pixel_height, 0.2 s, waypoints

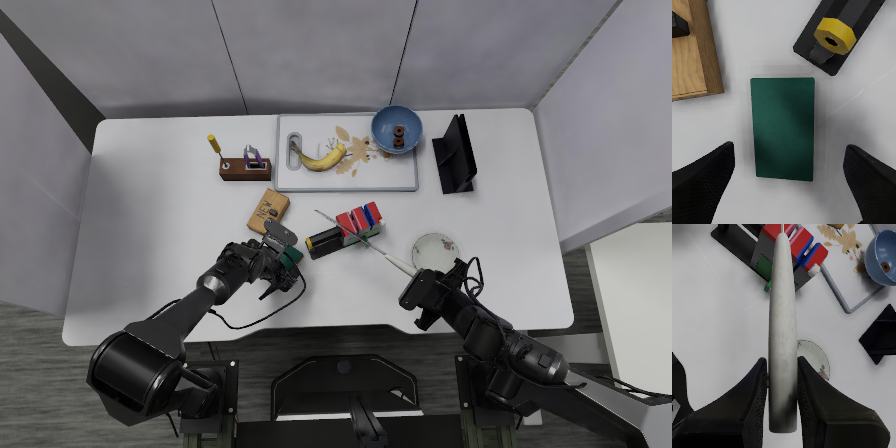R 175 811 141, -26 80 55, 51 -37 78, 19. L -132 929 192, 14 98 17, 81 -1 -59, 81. Camera 998, 0 95 30, 100 0 0

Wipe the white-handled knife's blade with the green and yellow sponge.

R426277185507492497481 L278261063504498498501
